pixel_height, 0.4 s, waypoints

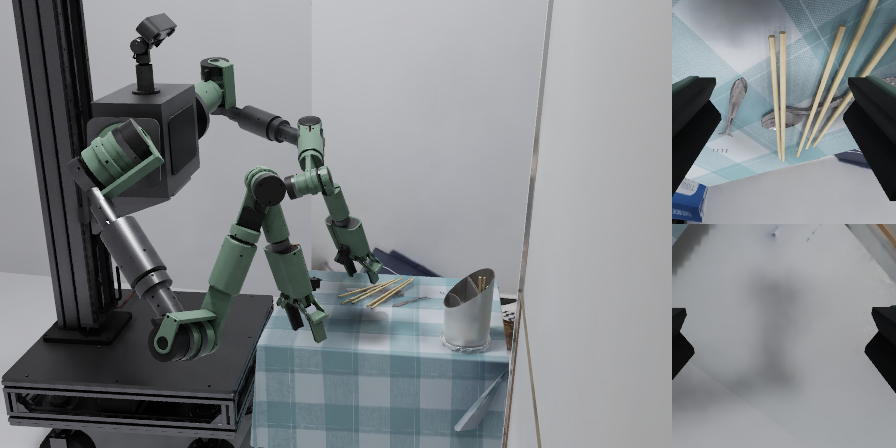R -52 725 1341, 27 96 -1, 53 -16 -83, 75. L 71 799 1794, 28 90 33, -77 0 64, 60. Camera 901, 0 34 94, 100 0 0

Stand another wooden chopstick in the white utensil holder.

R310335176500500500500 L367302020501500498463
